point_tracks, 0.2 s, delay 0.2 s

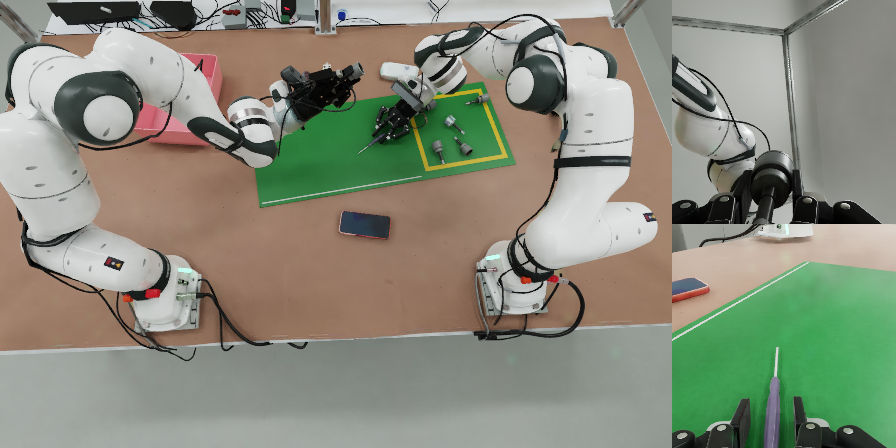R 151 -306 1155, -69 69 21, -66 -72 23, 35. L 40 -368 807, 83 -33 -46, -53 -15 -84, 32. Camera 1018, 1 -31 -95
0: (403.4, 111.5, 1.130)
1: (383.9, 142.6, 1.149)
2: (373.3, 132.4, 1.161)
10: (313.7, 99.7, 0.862)
11: (347.0, 69.3, 0.785)
12: (357.1, 80.6, 0.829)

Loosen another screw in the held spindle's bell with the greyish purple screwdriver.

0: (403.1, 111.7, 1.132)
1: (380.2, 139.4, 1.155)
2: (376.3, 135.7, 1.160)
10: (313.7, 99.8, 0.862)
11: (350.2, 72.9, 0.799)
12: (354.1, 77.3, 0.815)
